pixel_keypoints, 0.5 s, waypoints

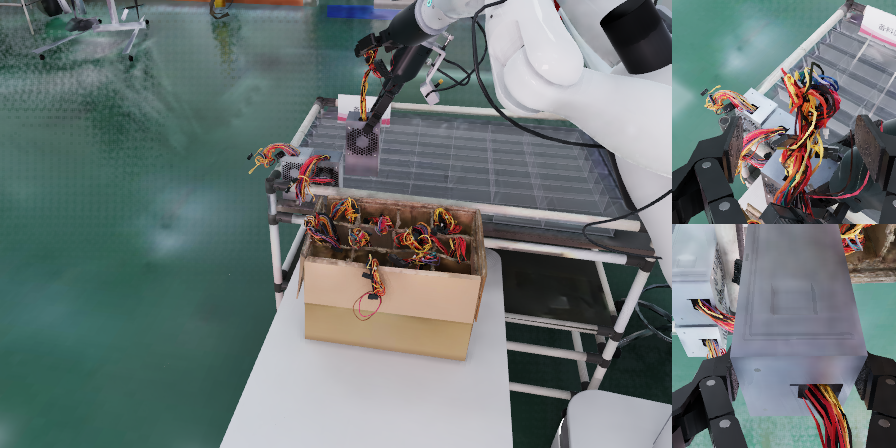R 80 -246 1331, -46 70 54, -15 54 -83, 65. L 80 -384 1181, -39 -3 92, 89 -26 37, 70. Camera 1028, 0 -81 -58

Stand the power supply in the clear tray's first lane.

R559290557536342543534351570 L573198456560221460527229461
